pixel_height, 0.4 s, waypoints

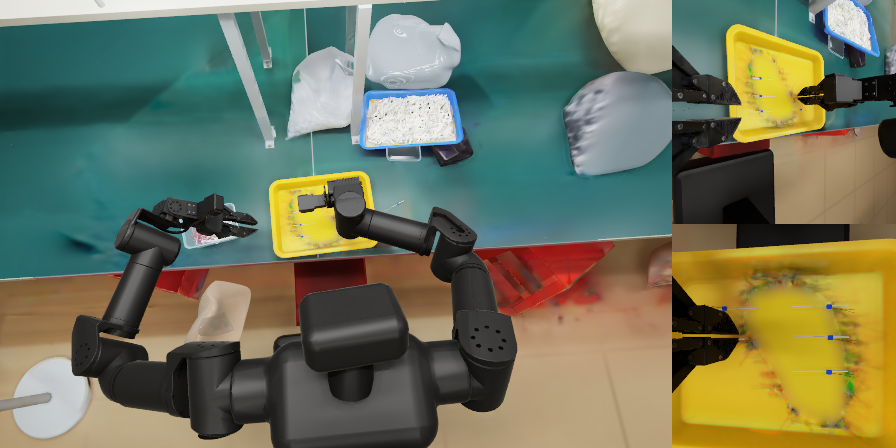R 10 1203 399, 0 100 0, -13 0 99, 5. L -247 1081 326, 70 71 5, 8 0 -100, 18. Camera 1231, -1 96 30, 100 1 0

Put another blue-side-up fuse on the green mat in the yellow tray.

R342217018500500500496 L252227151500500500501
